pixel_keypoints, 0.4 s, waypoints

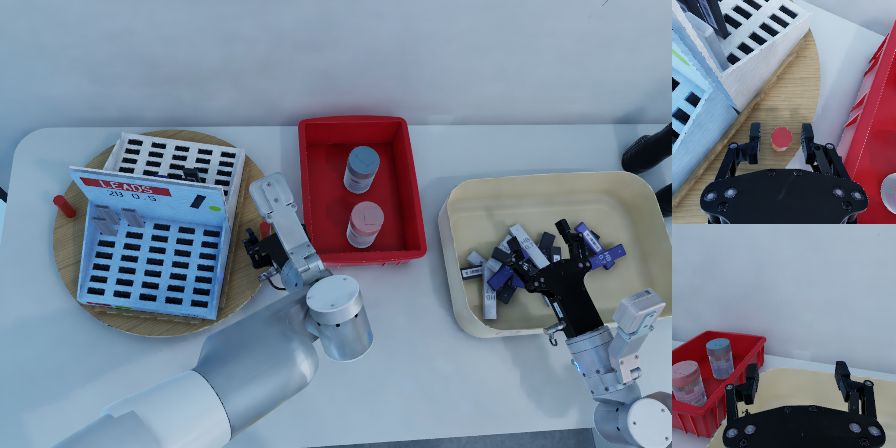R 281 21 776, -35 -90 25, 93 -31 20, 70. L -103 10 832, -43 -38 82, 87 -43 25, 36. Camera 868, 10 -35 -93

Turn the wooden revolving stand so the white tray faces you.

L460563508446499507415522508
